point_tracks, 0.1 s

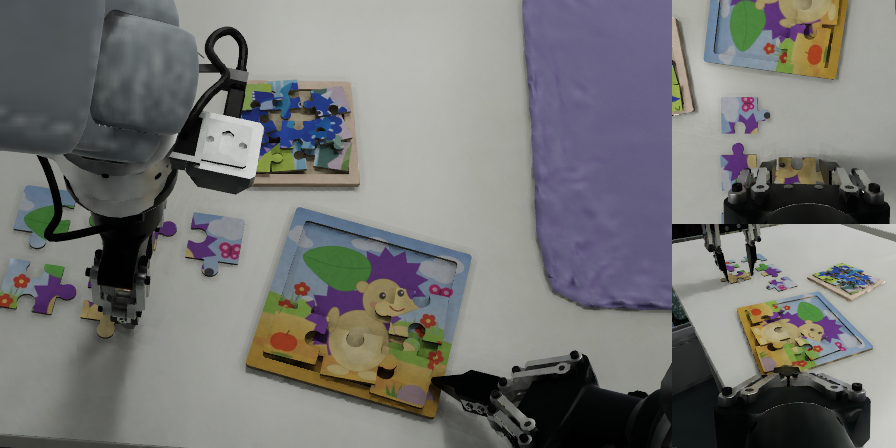R 79 121 926, -74 -12 66, 55 -68 49, 0. L -154 54 935, -11 50 86, -10 86 -50, 48. Camera 851, 11 -52 -85
0: (579.2, 419.4, 0.847)
1: (434.1, 393.0, 0.921)
2: (447.4, 373.4, 0.931)
10: (127.8, 215.4, 0.831)
11: (125.9, 333.8, 0.918)
12: (142.4, 255.4, 0.952)

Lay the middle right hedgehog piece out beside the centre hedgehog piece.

0: (579.4, 420.7, 0.847)
1: (434.8, 395.1, 0.922)
2: (448.0, 375.5, 0.932)
10: (136.8, 209.0, 0.822)
11: (134.1, 328.7, 0.909)
12: (150.3, 251.0, 0.943)
